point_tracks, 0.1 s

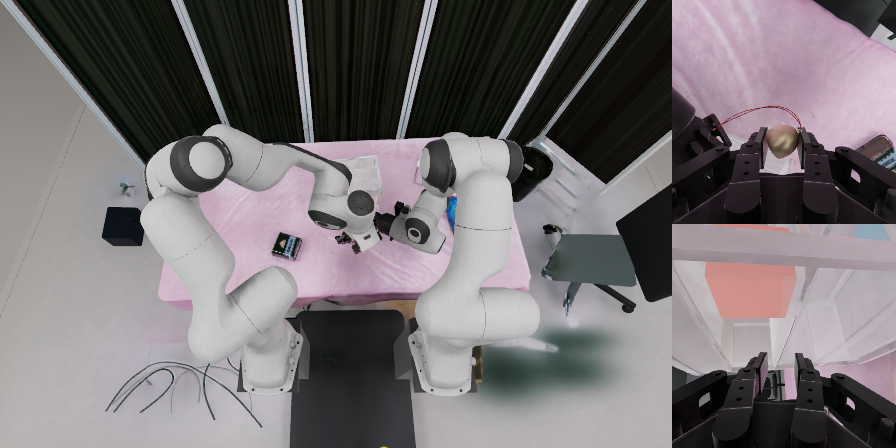R 76 -44 1361, -84 -35 42, 19 53 82, 26. L 57 45 1243, -2 30 95, -87 47 -16, 27. Camera 1323, -2 -45 -89
0: (385.6, 223.5, 1.311)
1: (355.7, 208.6, 1.343)
2: (357.5, 215.5, 1.380)
10: (355.4, 227.0, 1.128)
11: (347.0, 240.6, 1.239)
12: (359.0, 234.1, 1.246)

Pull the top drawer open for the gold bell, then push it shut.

0: (384.3, 222.9, 1.313)
1: (354.6, 208.3, 1.346)
2: (356.3, 214.8, 1.381)
10: (350.9, 220.8, 1.113)
11: (346.3, 232.3, 1.227)
12: (351.7, 229.7, 1.230)
